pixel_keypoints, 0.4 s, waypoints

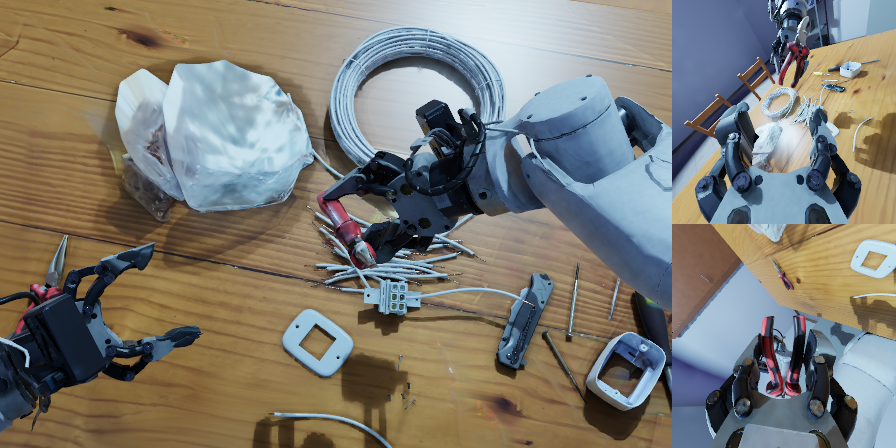R 10 -5 819, -81 24 53, 48 80 37, 59. L -155 62 757, 86 -46 23, 44 89 12, 76. Camera 1029, 0 -34 -94

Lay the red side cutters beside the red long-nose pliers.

R573463480446482450460534433 L249643470397652451358501429
